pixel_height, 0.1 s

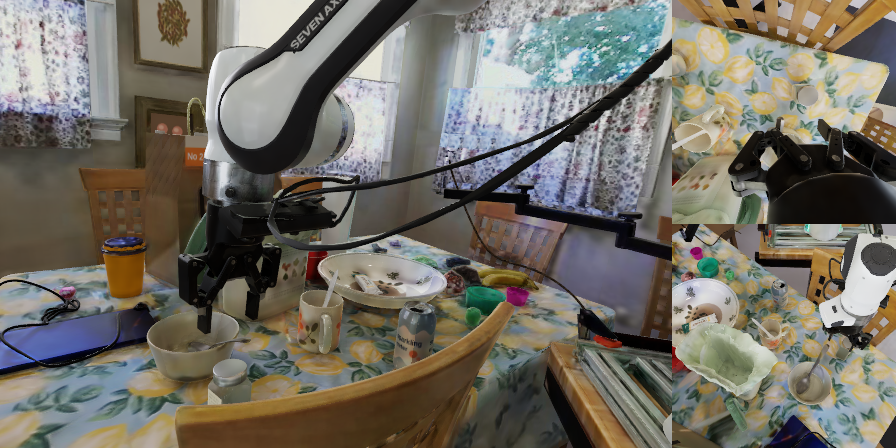R -125 260 498, -4 100 -2, -69 -4 -72, 69. Camera 408, 2 22 97, 100 -8 0

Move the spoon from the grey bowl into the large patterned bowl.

R236303146502504495499
